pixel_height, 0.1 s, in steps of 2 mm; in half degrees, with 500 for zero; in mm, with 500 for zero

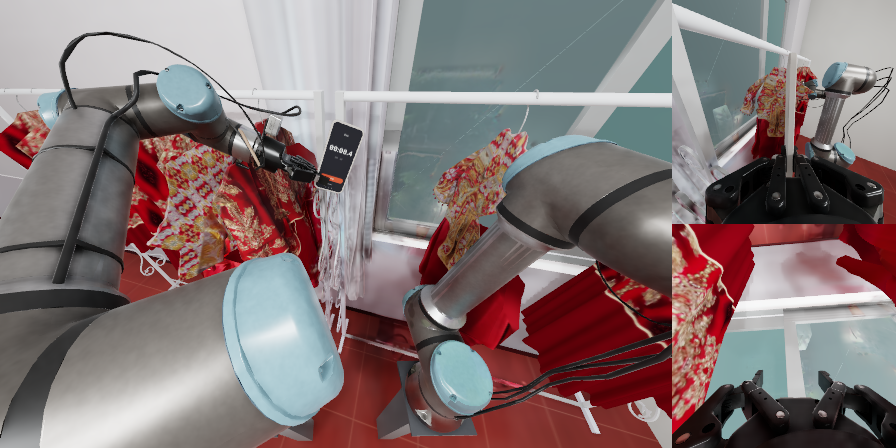R 840 448 495, 25 55 80, -94 -5 33, 88. L -41 258 474, 87 49 0, 9 -16 -98, 10. Camera 1851, -2 66 75, 100 3 0

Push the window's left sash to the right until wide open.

R591232657516497494500 L324179796500500500490
